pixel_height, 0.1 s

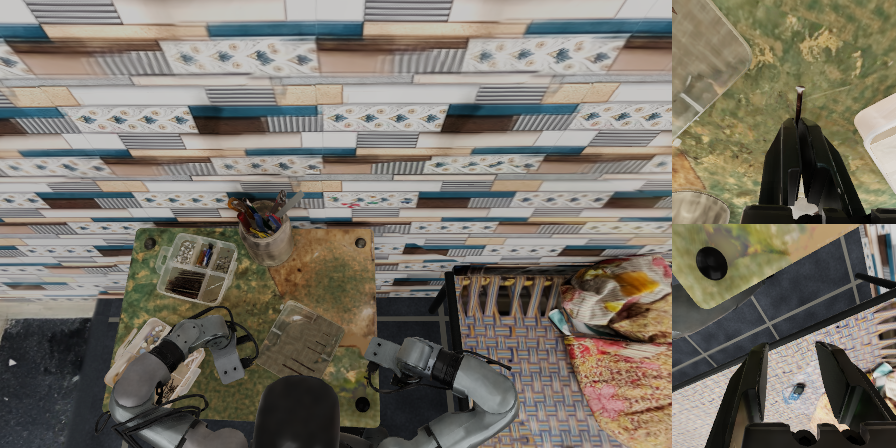R 137 1046 148, -1 100 -2, 47 2 88, 35. L -250 1085 213, -1 100 0, -93 0 -37, 2. Camera 1142, -1 90 44, 100 1 0

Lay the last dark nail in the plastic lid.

R404374096500500500501 L236348056500496500498
